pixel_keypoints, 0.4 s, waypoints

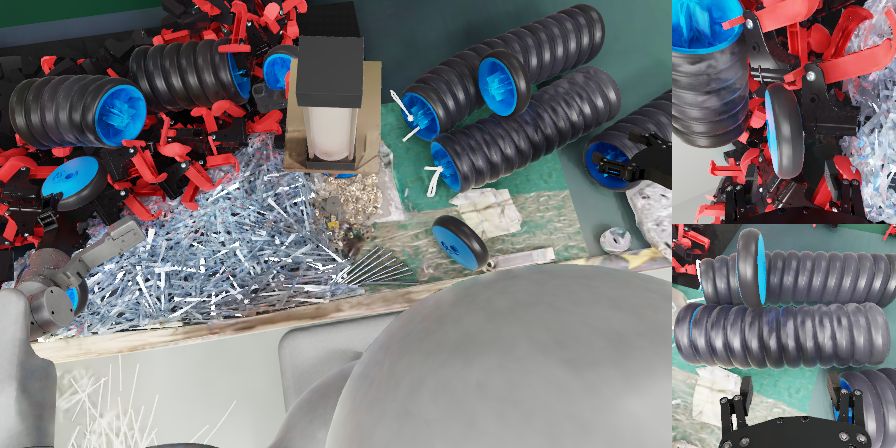R 472 -126 765, -40 -51 76, 86 -49 12, 71. L -477 -18 823, -25 -57 78, 28 73 62, 65. Camera 944, 0 -27 -96

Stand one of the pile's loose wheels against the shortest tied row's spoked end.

L226515561252481548229439562
